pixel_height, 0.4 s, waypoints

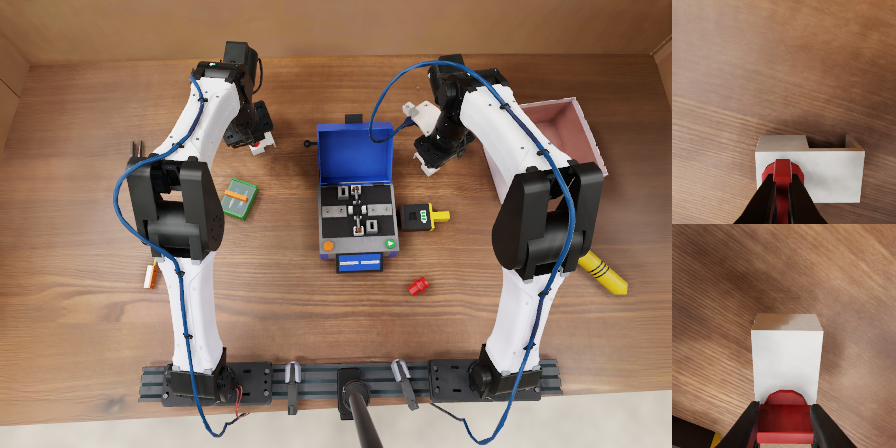R 212 726 379, 2 100 4, 83 -4 55, 25. L -183 744 441, -4 99 16, 93 -2 37, 7. Camera 787, 0 95 31, 100 0 0

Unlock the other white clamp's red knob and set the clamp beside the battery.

R432169043494501502488 L249141037498499502493
